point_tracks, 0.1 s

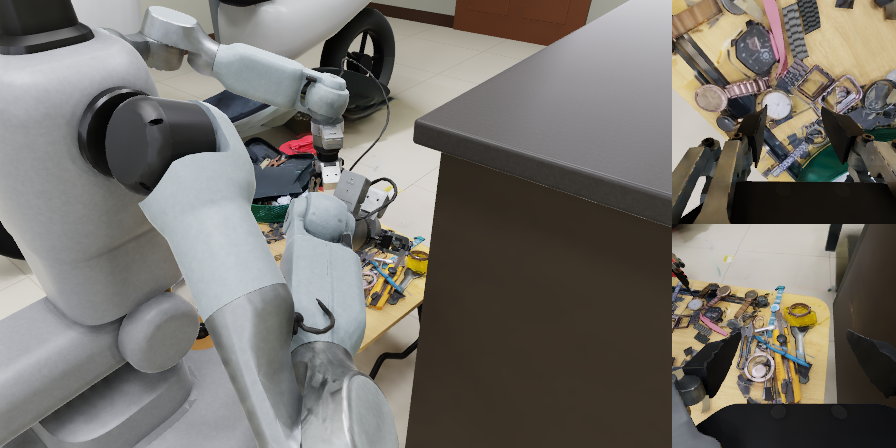R 102 26 1020, 43 8 90, 84 32 -43, 92. L -17 -30 1297, 1 84 54, -99 9 -12, 50. Camera 752, 0 -83 -56
0: (364.4, 233.1, 0.912)
1: (363.0, 228.2, 1.044)
2: (413.6, 246.8, 0.995)
10: (328.4, 169.0, 1.232)
11: (315.3, 213.2, 1.293)
12: (343.2, 210.8, 1.301)

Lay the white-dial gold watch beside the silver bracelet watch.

10: (330.8, 167.6, 1.238)
11: (317.7, 212.1, 1.297)
12: (345.6, 209.5, 1.306)
